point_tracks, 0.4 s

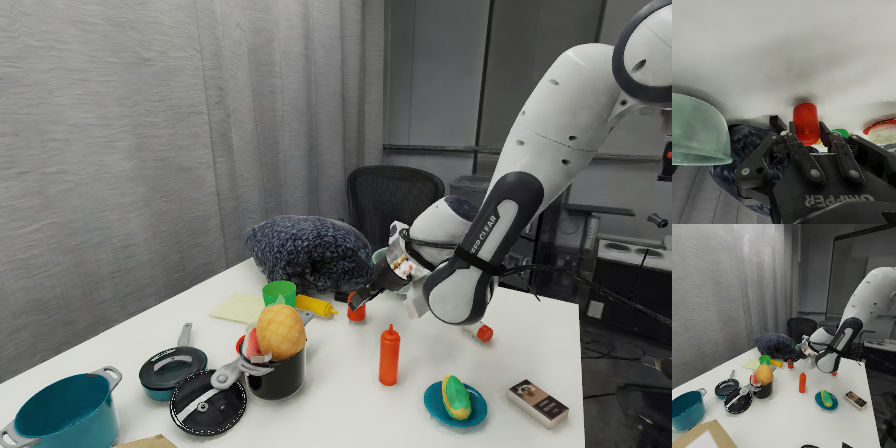R 54 177 835, -47 59 65, -67 24 -70, 40. Camera 487, -1 -95 -32
0: (389.5, 275.2, 0.757)
1: (367.6, 296.4, 0.856)
2: (351.1, 306.7, 0.814)

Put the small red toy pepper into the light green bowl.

0: (394.0, 257.1, 0.748)
1: (366.4, 283.9, 0.833)
2: (360.8, 287.3, 0.819)
